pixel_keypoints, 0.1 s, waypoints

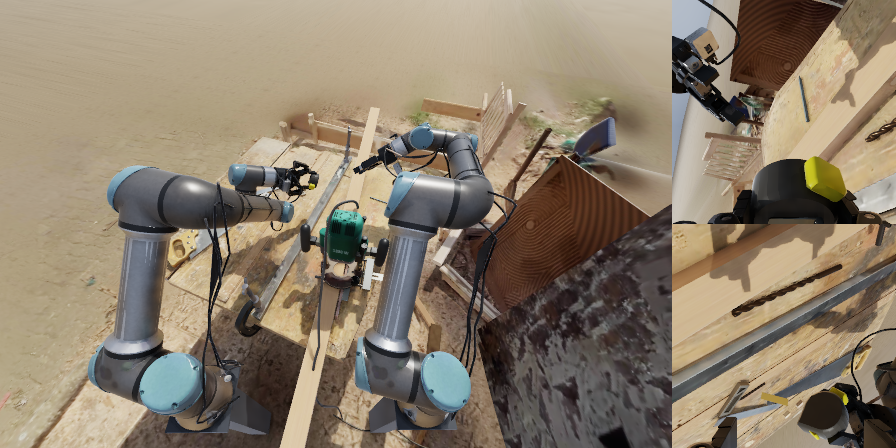R 82 -212 1130, -85 43 30, -26 15 -95, 87. L -98 -179 1128, 80 -3 60, -29 85 43, 61. Camera 923, 2 -64 -77

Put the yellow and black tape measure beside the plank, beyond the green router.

R541400500517422499512417486 L456429511483438489485423507
